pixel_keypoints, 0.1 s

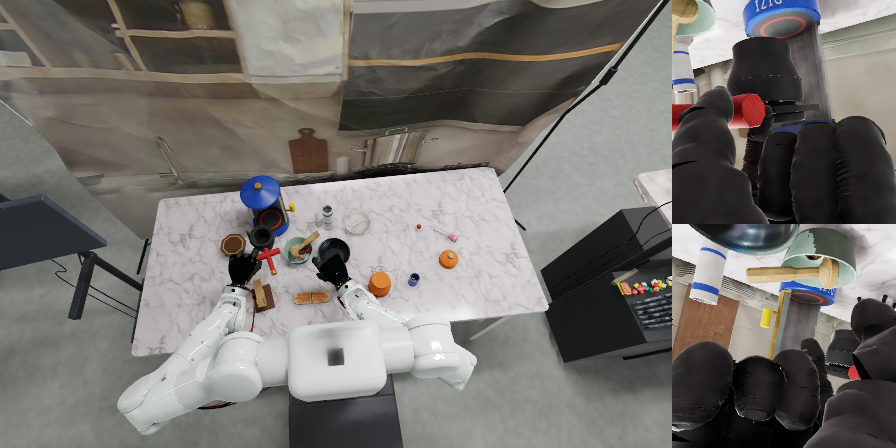R -64 160 1297, -62 17 77, 20 98 -5, 37, tips -4 -136 202, -10 -171 191, -12 -132 120, 20 -127 119, 24 -145 107. L -283 122 1283, 54 -18 82, -34 -94 2, 21, tips -11 141 207, -5 165 191, -15 134 118, 3 130 109, 11 131 104. Camera 1367, -3 -48 -88

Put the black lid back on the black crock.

R512561507492556512495583505t499501500i499499501 L399567513422548513424556513t500500500i500500500
